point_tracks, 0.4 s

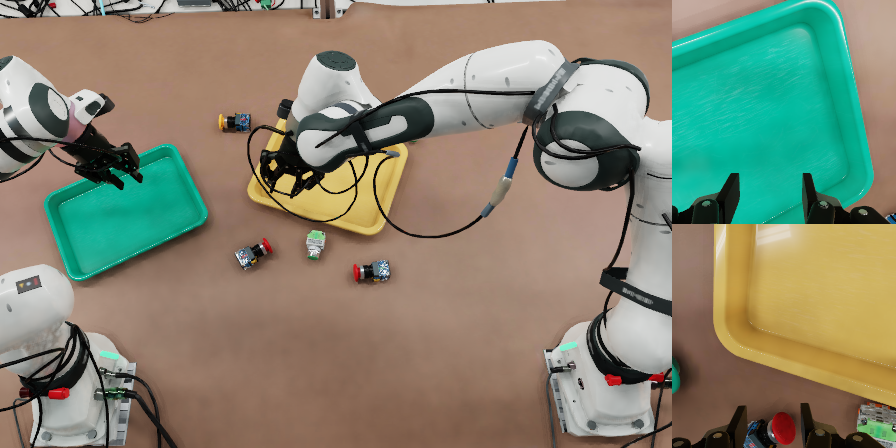R -116 -73 1210, -33 58 75, 94 26 22, 42. L -461 -96 1246, 37 50 79, 93 -28 -26, 48. Camera 1168, -2 -43 -90
0: (298.1, 152.8, 1.121)
1: (268.7, 186.2, 1.204)
2: (296.4, 194.0, 1.217)
10: (91.0, 148.6, 1.152)
11: (142.0, 176.5, 1.237)
12: (116.7, 185.6, 1.255)

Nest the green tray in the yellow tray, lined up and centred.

0: (247.4, 164.1, 1.127)
1: (220.3, 197.5, 1.206)
2: (248.2, 204.6, 1.222)
10: (19.0, 176.7, 1.118)
11: (75.3, 202.0, 1.208)
12: (50.8, 215.1, 1.215)
